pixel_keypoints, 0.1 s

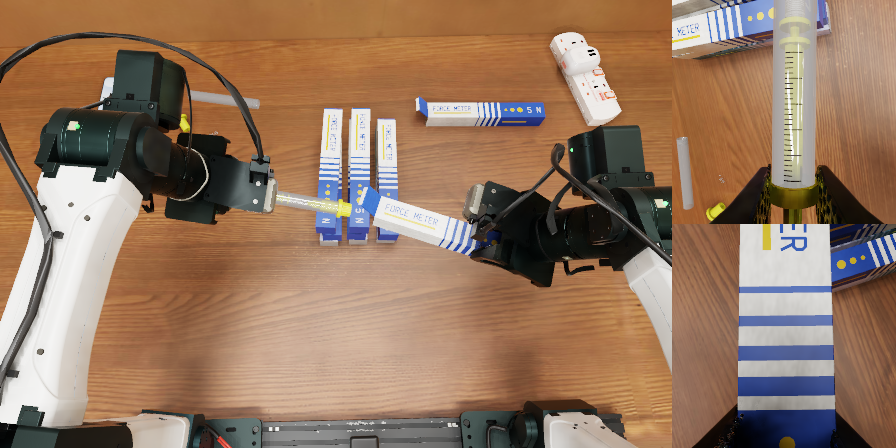R 198 28 632, -47 13 87, 31 -90 30, 32. L -136 -46 629, 32 9 94, -15 99 -4, 21. Camera 801, -1 -34 -94

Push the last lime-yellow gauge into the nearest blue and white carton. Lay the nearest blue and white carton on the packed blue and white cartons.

R724515508642557508649509507 L340420494397455496399433494
